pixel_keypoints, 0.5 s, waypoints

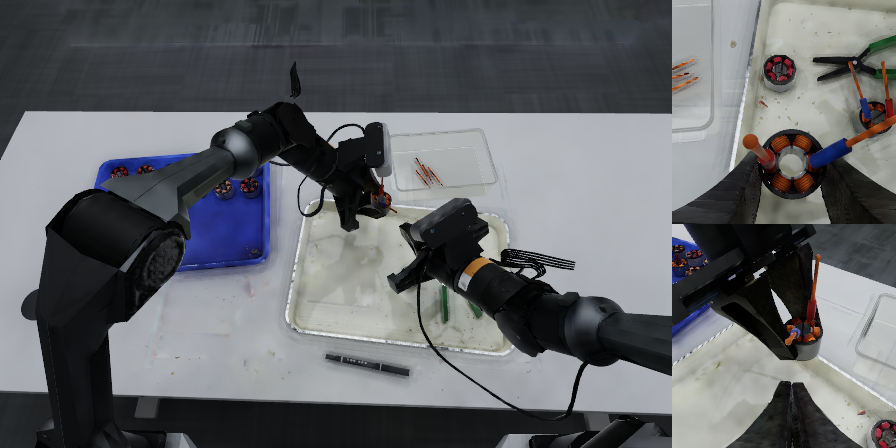R 109 12 652, -48 -41 78, 83 -50 24, 0. L 67 -36 713, 64 40 66, -2 86 -50, 34. Camera 718, -3 -49 -87

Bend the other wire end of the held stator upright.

R619546505559493501569483501 L493414500541475512540460489
